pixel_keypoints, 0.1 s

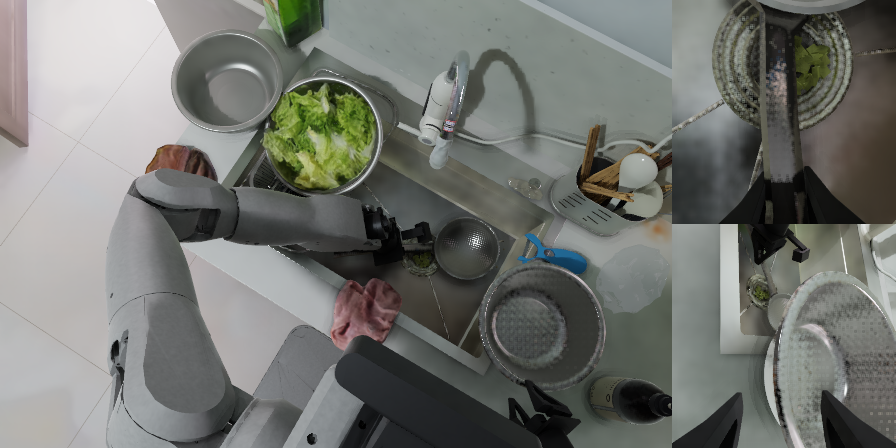R 334 306 1042, -24 -59 77, 48 -76 -43, 48. L 139 64 1399, 32 27 91, 15 93 -33, 22. Camera 1202, 0 -23 -97

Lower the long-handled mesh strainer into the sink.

R715827517670756514691725517 L545522500559558498555523502
